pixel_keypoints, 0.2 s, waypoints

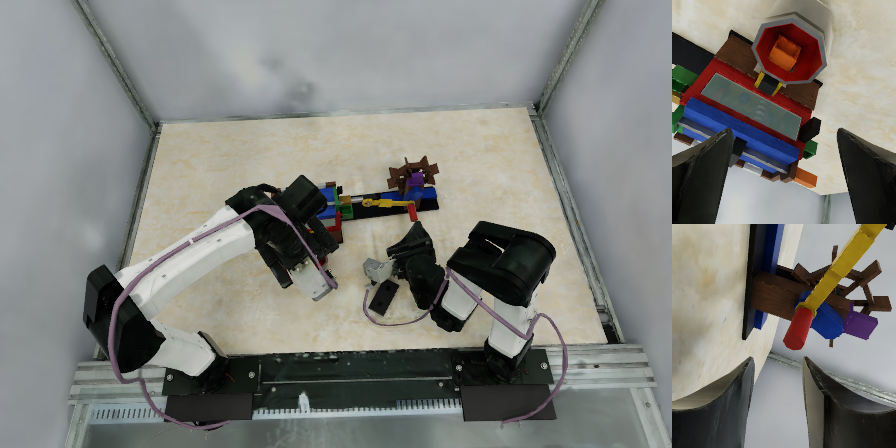R 191 21 1024, -20 -66 73, -25 -68 -69, 38. L -78 42 899, 23 34 91, -79 61 -2, 79. Camera 963, -4 -51 -86

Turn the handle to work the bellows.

R598567498581523497578500496 L443501500443552500483506500
